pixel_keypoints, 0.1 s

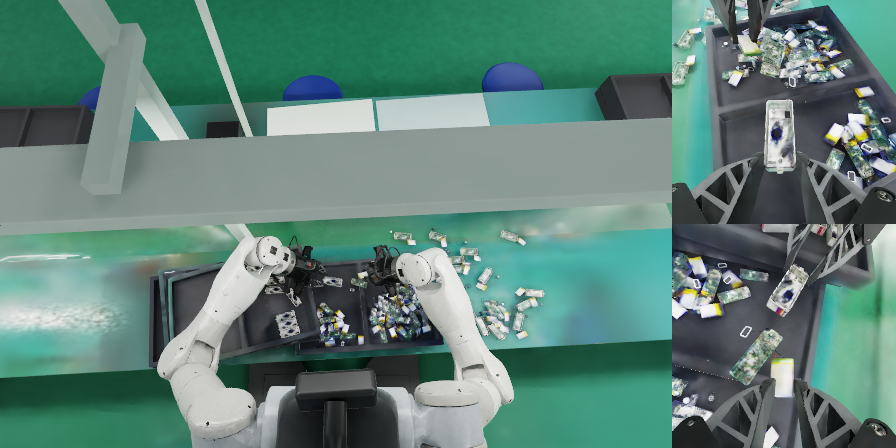R 95 149 1170, -54 19 82, -30 -95 3, 17. L -39 167 1182, 63 40 67, -20 91 -36, 22. Camera 1315, 0 -37 -93

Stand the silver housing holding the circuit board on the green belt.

R556561499531574499529563498 L469559512494585514496572509
